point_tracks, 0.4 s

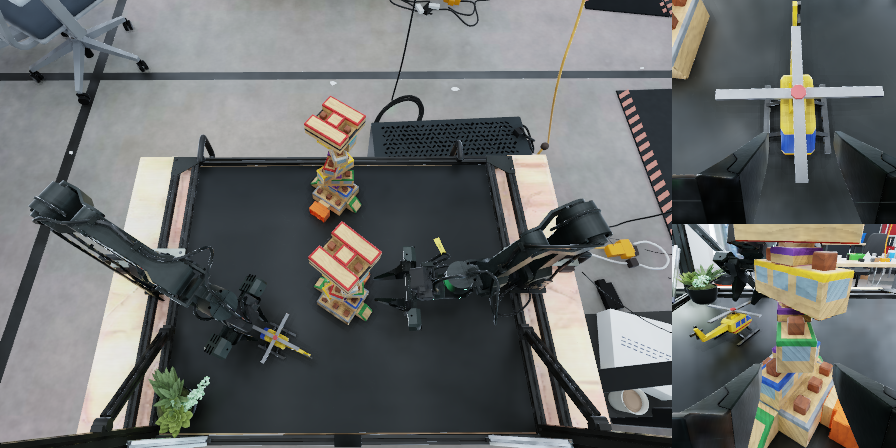R 101 152 924, -98 7 17, 0 -91 41, 45. L -181 245 924, 57 57 59, -43 82 -37, 42. Camera 1010, 0 -41 -91
0: (432.0, 286.8, 0.904)
1: (380.0, 303.1, 0.911)
2: (378.8, 275.6, 0.938)
10: (219.8, 305.8, 0.853)
11: (251.4, 341.3, 0.912)
12: (264.9, 316.7, 0.935)

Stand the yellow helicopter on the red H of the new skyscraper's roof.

0: (432.0, 286.8, 0.904)
1: (380.0, 303.2, 0.911)
2: (378.8, 275.5, 0.938)
10: (214.4, 304.3, 0.881)
11: (251.7, 341.5, 0.914)
12: (265.2, 316.6, 0.937)
